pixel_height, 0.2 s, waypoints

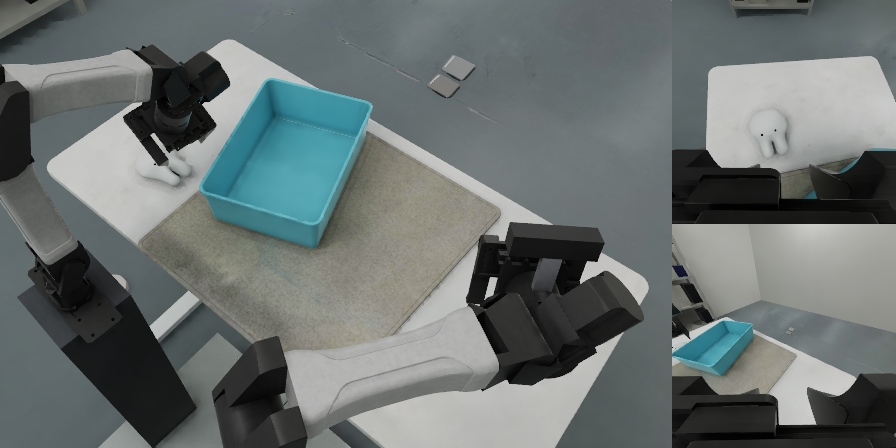R 226 675 401, 6 32 95, 100 1 -7, 73. L -284 843 754, -32 83 46, 74 -8 66, 74. Camera 932, 0 82 57, 100 0 0

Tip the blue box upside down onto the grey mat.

R510268258500500500500 L191139115508530506461
